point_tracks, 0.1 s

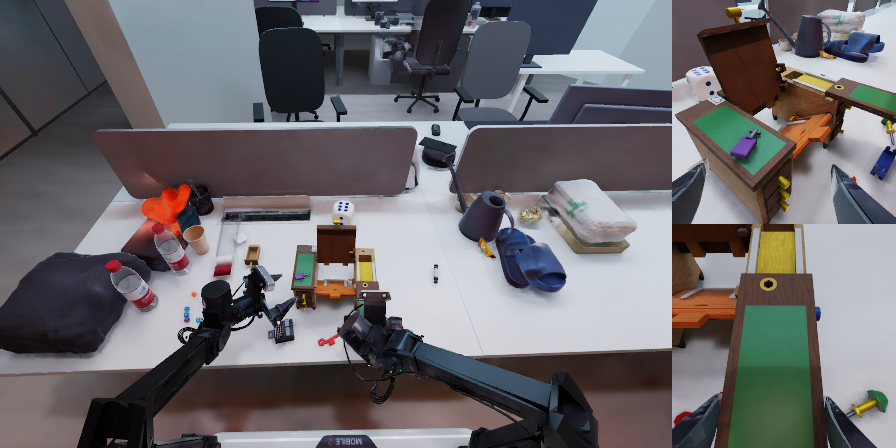R 89 251 763, 1 -8 100, 100 2 -1, 66. L -135 173 778, 76 -28 58, 62 59 -53, 83. Camera 865, 1 -69 -72
0: (375.4, 340.8, 0.643)
1: (353.5, 318.7, 0.763)
2: (386.0, 319.5, 0.762)
10: (243.7, 308.1, 0.709)
11: (296.3, 301.9, 0.751)
12: (276.3, 275.1, 0.805)

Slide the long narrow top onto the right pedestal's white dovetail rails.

0: (375.7, 336.3, 0.648)
1: (356.7, 315.3, 0.768)
2: (383.5, 316.0, 0.767)
10: (243.7, 308.2, 0.708)
11: (296.4, 302.0, 0.751)
12: (276.3, 275.1, 0.805)
